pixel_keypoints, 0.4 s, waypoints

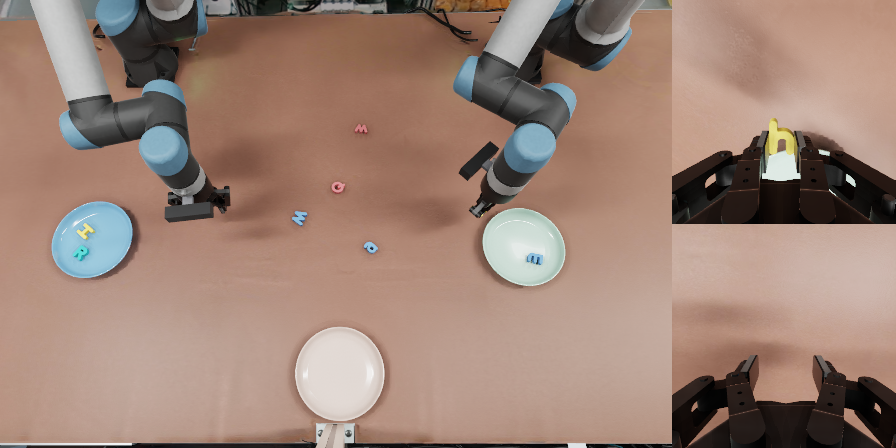R -299 -36 1029, 2 34 94, -99 11 -2, 49. L 344 -38 1020, 2 34 94, 73 -65 22, 22. Camera 1048, -2 -34 -94

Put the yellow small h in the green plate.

R442448532461483524437474532 L715470498695495496690503501
